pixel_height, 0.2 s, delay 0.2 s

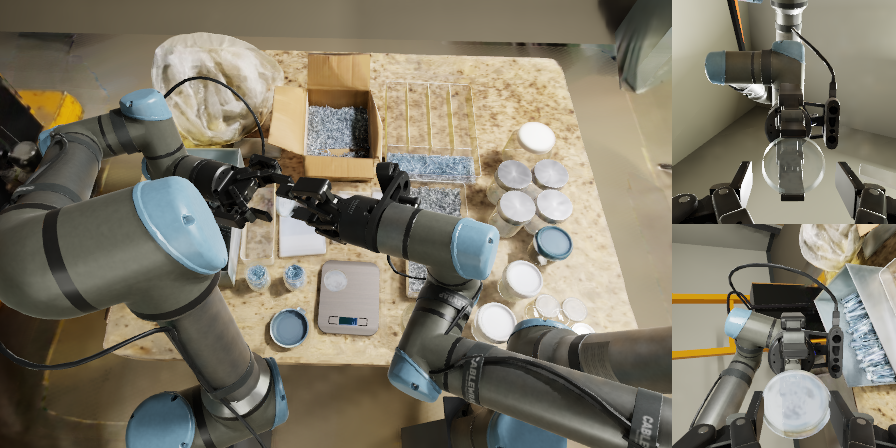R -69 613 351, -84 33 43, 29 95 -15, 55. L -88 620 361, 84 -33 -43, 45 0 89, 70. Camera 1003, 1 89 45, 100 -1 0

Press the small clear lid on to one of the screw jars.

R290202390500500500459 L285200387500500500499
